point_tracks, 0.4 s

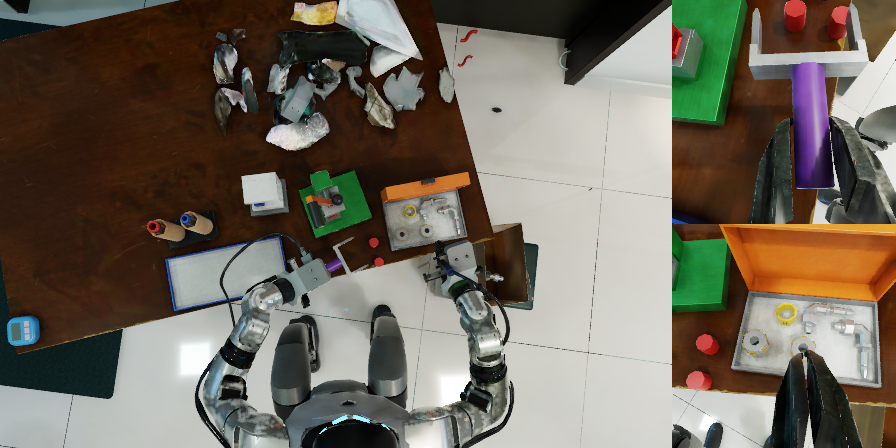R 210 44 1067, -27 -73 62, 95 -29 7, 0. L -26 100 1120, 70 -30 65, 47 88 -9, 20. Camera 1189, 0 -10 -99
0: (463.8, 293.5, 0.992)
1: (434.3, 246.9, 1.066)
2: (443.5, 244.0, 1.067)
10: (281.0, 292.5, 1.042)
11: (328.2, 278.9, 1.118)
12: (319.5, 262.4, 1.121)

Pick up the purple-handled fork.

0: (467.6, 301.5, 1.002)
1: (434.6, 252.4, 1.061)
2: (443.6, 248.7, 1.063)
10: (281.0, 292.5, 1.042)
11: (326.0, 274.9, 1.119)
12: (321.7, 266.6, 1.121)
